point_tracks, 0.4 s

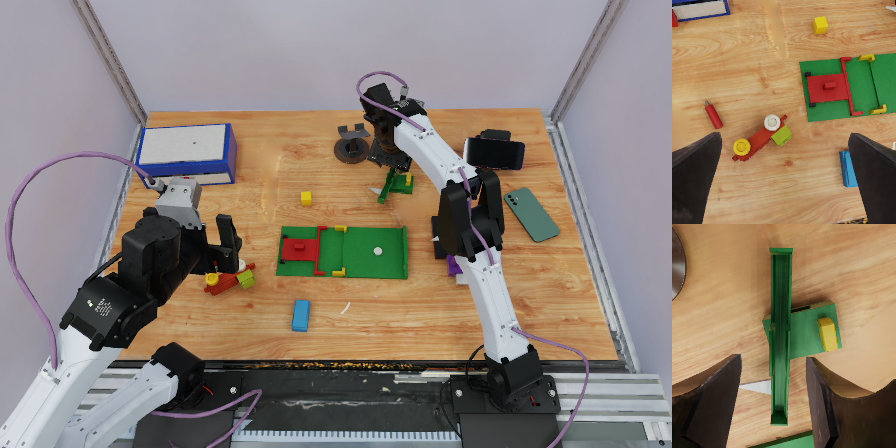R 133 -142 1119, 21 5 98, 92 33 -21, 46. L -217 25 813, 20 -50 84, 98 10 -17, 90. Camera 958, -2 -52 -85
0: (386.3, 155.1, 1.002)
1: (378.4, 160.6, 1.126)
2: (404.5, 169.1, 1.112)
10: (178.5, 279.6, 0.712)
11: (241.6, 241.4, 0.804)
12: (182.5, 234.9, 0.823)

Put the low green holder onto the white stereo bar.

0: (387.3, 160.1, 1.018)
1: (379.4, 165.4, 1.142)
2: (405.1, 173.7, 1.128)
10: (178.5, 279.5, 0.712)
11: (241.7, 241.3, 0.803)
12: (182.6, 234.8, 0.822)
